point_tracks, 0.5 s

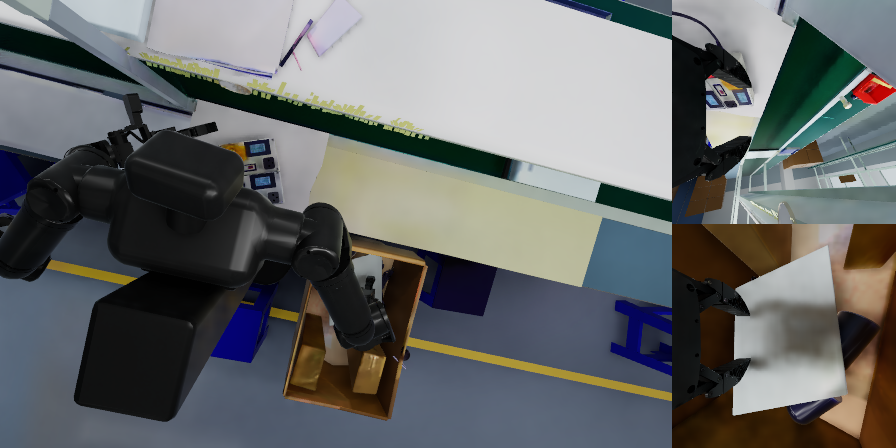R 137 261 1511, 23 -7 97, 6 -99 -9, 80. L -366 -279 1121, 71 -39 59, 66 9 -74, 90. Camera 1401, 8 10 -99
0: (366.6, 299.0, 1.394)
1: (370.3, 303.5, 1.515)
2: (372.1, 278.4, 1.506)
10: (169.7, 138.3, 1.051)
11: (218.0, 125.7, 1.081)
12: (201.9, 129.4, 1.162)

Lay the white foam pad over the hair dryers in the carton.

0: (365.4, 298.5, 1.409)
1: (369.2, 302.9, 1.530)
2: (370.9, 278.0, 1.521)
10: (169.8, 138.4, 1.051)
11: (218.1, 125.8, 1.081)
12: (201.9, 129.6, 1.162)
